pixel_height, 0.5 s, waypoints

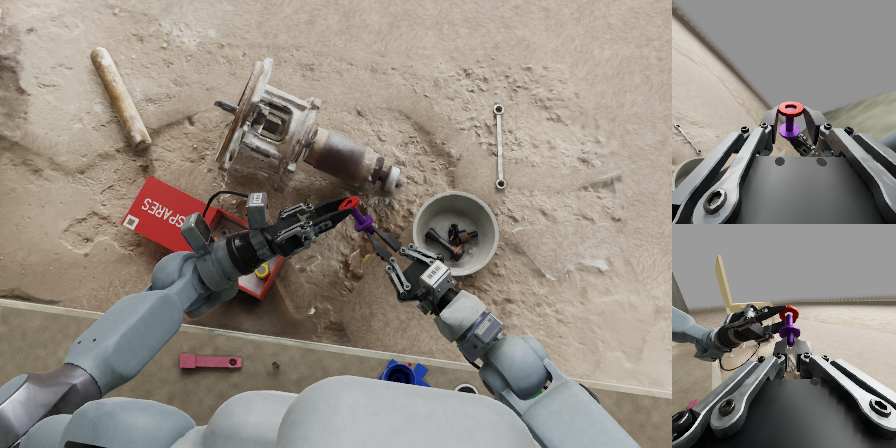R 53 1154 235, -71 2 70, 70 2 71, 10. L 13 1127 267, 88 -33 34, -1 -73 -68, 34. Camera 1551, 0 98 21, 100 0 0

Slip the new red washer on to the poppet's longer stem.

R371231397500500500490 L351215413499500500466
